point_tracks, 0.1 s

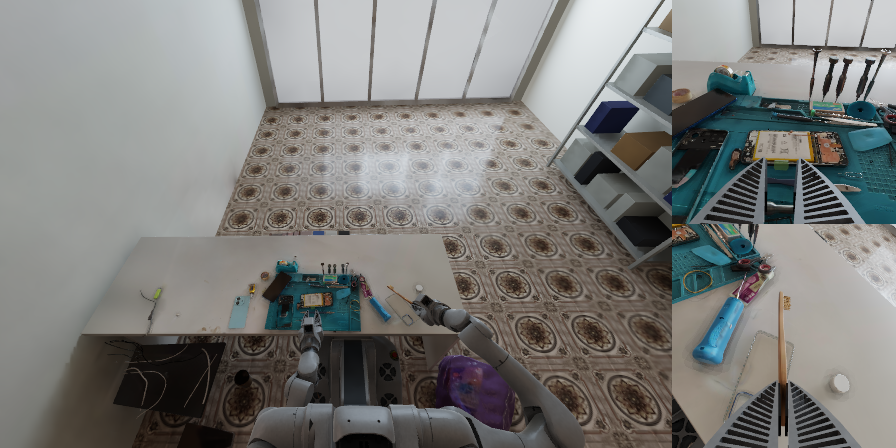R 354 364 1214, -21 10 97, 65 -73 22, 6. L -111 415 1255, -5 -32 95, 100 -7 2, 29. Camera 1289, -3 -66 -75
0: (429.2, 310.4, 1.097)
1: (412.9, 307.0, 1.211)
2: (416.3, 302.5, 1.216)
10: (311.1, 331.1, 1.141)
11: (317.4, 312.8, 1.256)
12: (306.9, 313.6, 1.254)

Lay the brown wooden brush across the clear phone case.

0: (431.6, 319.5, 1.119)
1: (415.9, 316.0, 1.232)
2: (418.7, 312.4, 1.237)
10: (311.1, 331.1, 1.141)
11: (317.7, 312.8, 1.256)
12: (306.7, 313.6, 1.254)
